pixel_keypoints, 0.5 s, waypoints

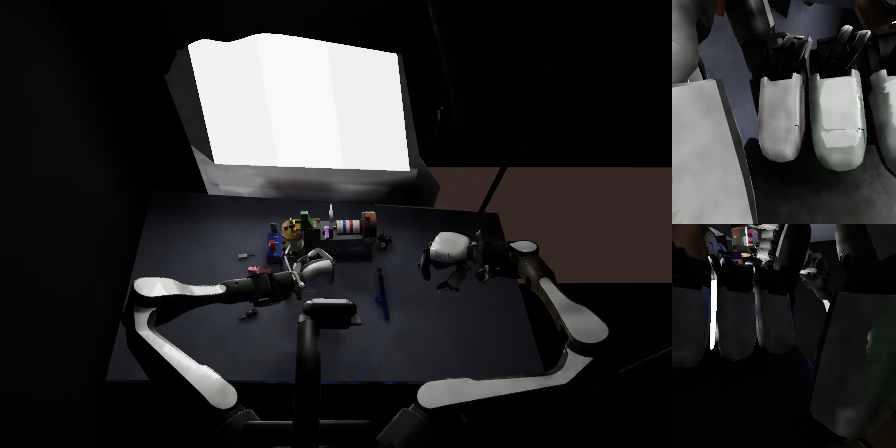R 255 152 1071, -50 82 28, 72 58 -39, 23, tips 29 98 70, 32 50 73, 19 75 5, 35 73 -7, 50 72 -24. L -72 107 1229, 0 9 100, 100 -10 1, 10, tips 39 -95 64, 37 -58 67, 19 -76 8, 34 -74 -5, 46 -74 -24. Camera 1137, 2 -57 -82

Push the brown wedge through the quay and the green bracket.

R623532500589578502604595499t500500500i500500500 L476551498480550498473552498t500500500m500500500
